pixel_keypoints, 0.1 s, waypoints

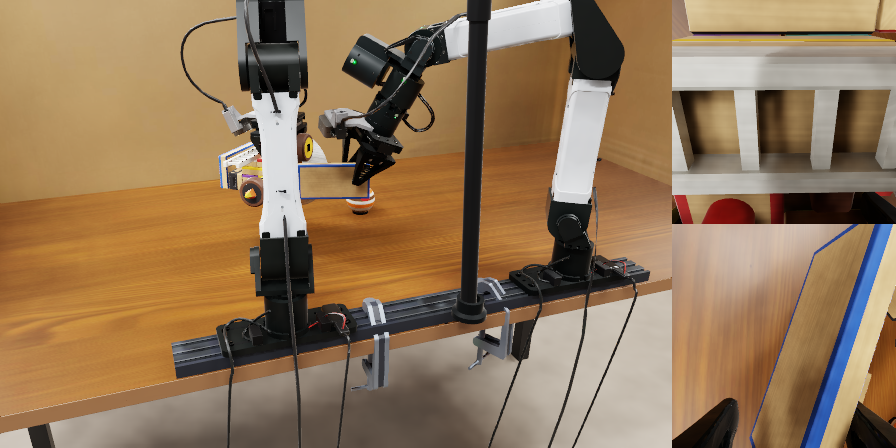R 30 -93 1045, -45 77 45, -33 -61 72, 50. L -101 -112 1107, 2 93 36, 34 -35 88, 63. Camera 517, -1 -92 -40

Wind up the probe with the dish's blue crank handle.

R549340475521444484515408492 L443314500451406485442415517
